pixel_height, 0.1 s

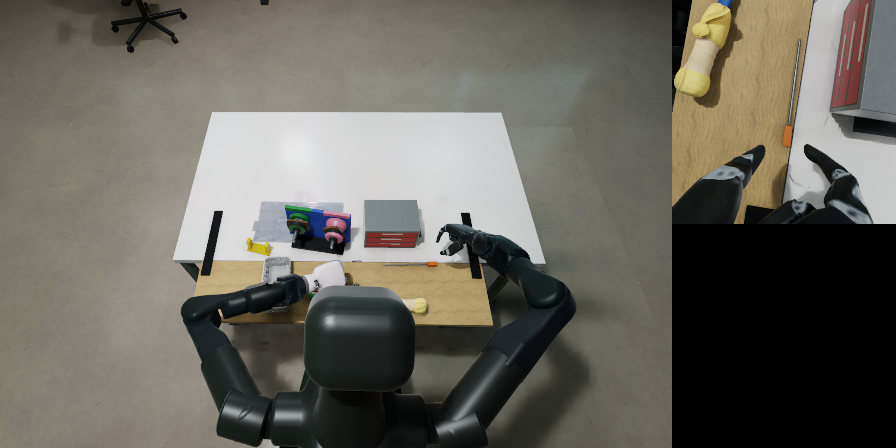R 317 1115 615, -36 93 -6, -14 1 99, 34, tips 8 88 175, 9 142 189, -5 90 119, -23 94 124, -42 95 121. L -23 1185 532, -4 87 50, 98 -5 17, 40, tips -14 106 165, -14 169 173, 1 110 113, 22 112 112, 38 116 113. Camera 1257, -1 85 53, 100 1 0

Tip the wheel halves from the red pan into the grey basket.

R440246137496506501496t500500500l500500500 L334281072500499500498t500500500i500499500l500500500
